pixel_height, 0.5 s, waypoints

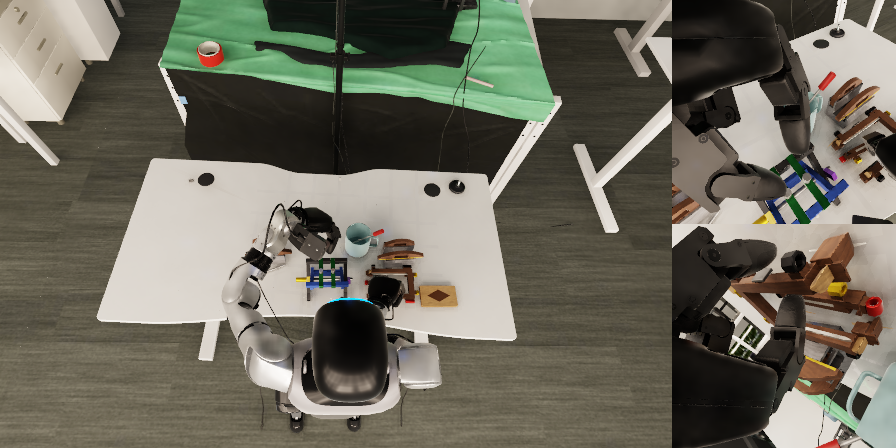R 171 1097 385, 41 90 12, 1 -14 99, 29, tips 3 65 131, 1 103 127, -44 44 62. L -14 905 434, 7 94 -34, -88 -10 -47, 23, tips 17 -66 129, 16 -93 132, -33 -36 59. Camera 1129, 2 87 50, 100 -2 0

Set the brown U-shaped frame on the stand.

R386296034501500500471t501508498i502493498 L322252224500500500507t500499500i500501500
